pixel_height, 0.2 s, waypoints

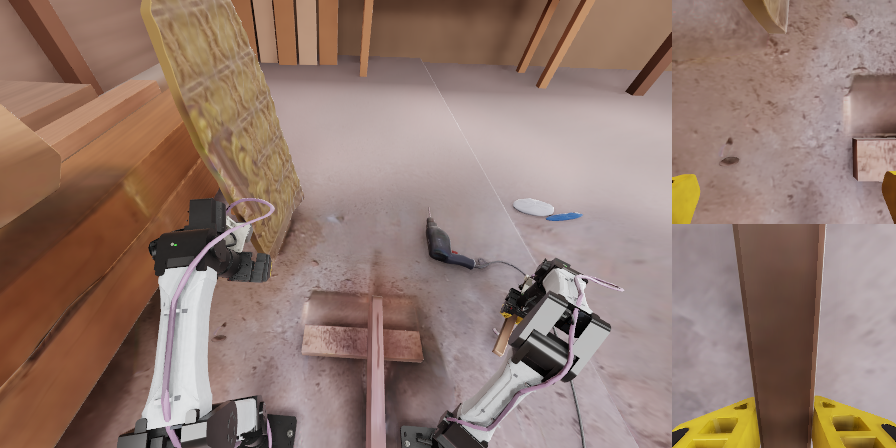R 559 776 344, 1 100 2, 78 0 -63, 24. L -218 525 350, 1 89 46, 100 1 -4, 94. Camera 842, 1 72 69, 100 -1 0

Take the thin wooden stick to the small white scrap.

R514316056497484503488
